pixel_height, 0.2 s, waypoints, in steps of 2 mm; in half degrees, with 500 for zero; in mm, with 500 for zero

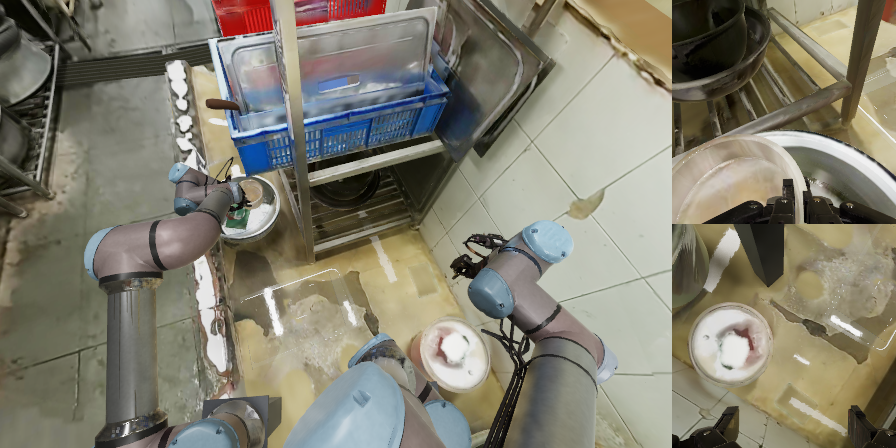R 383 766 203, 0 100 0, -77 0 63, 87. L -339 1111 643, 62 78 5, -8 13 -99, 7. Camera 1427, 3 89 45, 100 -3 0

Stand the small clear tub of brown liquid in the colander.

R470286331500500500501 L250207148500500500493
